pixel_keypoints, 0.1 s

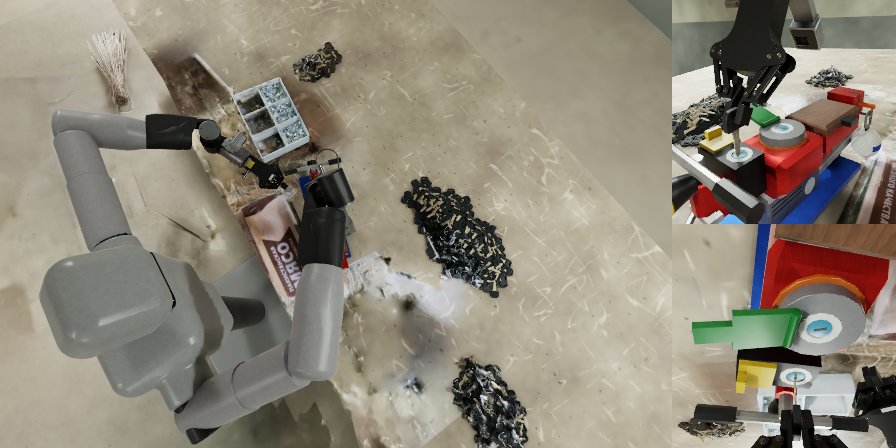R -52 -123 937, -21 -22 95, -91 40 -10, 7. L -158 -116 1014, 82 55 12, -52 83 -21, 0. Camera 1046, 1 -24 -97

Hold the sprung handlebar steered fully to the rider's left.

R489443506484435504479438505 L416411500447448500451440500
